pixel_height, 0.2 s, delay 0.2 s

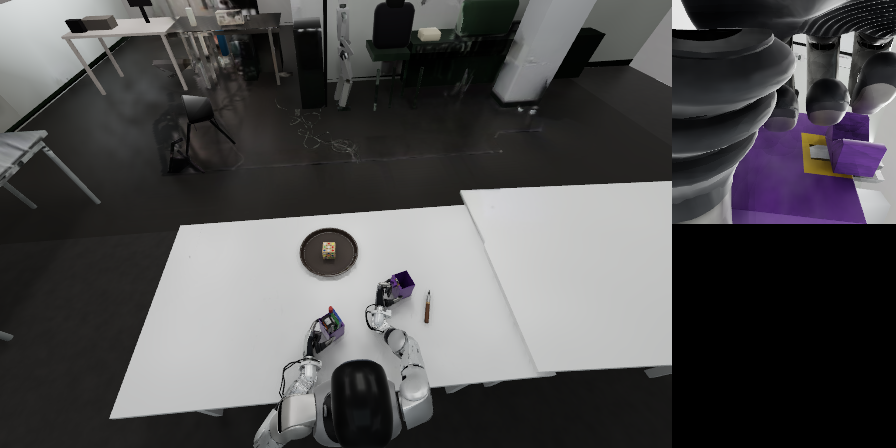R 224 1010 498, 93 -1 37, 37 1 -93, 68, tips -13 -62 135, -13 -146 129, 4 -79 86, 19 -84 84, 33 -87 74. L -52 1001 331, 79 26 55, -57 0 82, 69, tips -18 58 138, -20 142 132, -1 79 85, 14 83 83, 28 83 77. Camera 1062, -1 77 64, 100 2 0

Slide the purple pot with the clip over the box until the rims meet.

R397289054499502501457m500500500r500500500 L327331061500500500457t500500500i500500500
